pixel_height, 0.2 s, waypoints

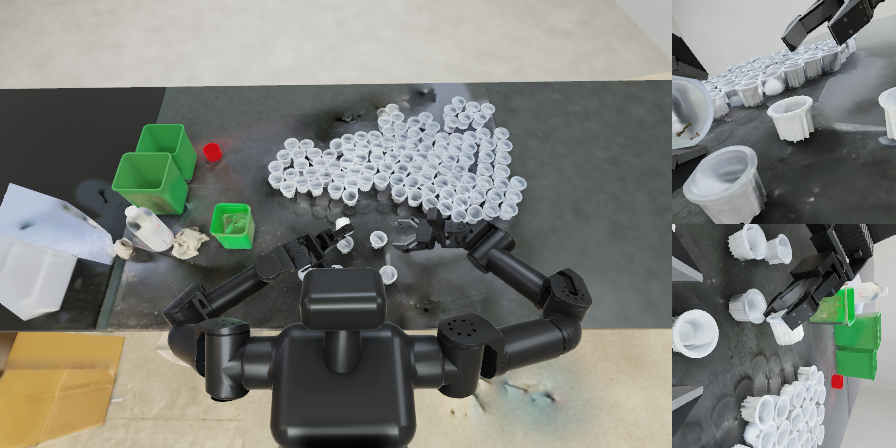R 182 1082 521, -87 42 24, 26 0 96, 81. L 16 1097 538, 70 42 58, -48 88 -6, 53. Camera 1195, -1 89 46, 100 2 0

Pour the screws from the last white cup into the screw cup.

R397234112500500500501 L346232098513508511490
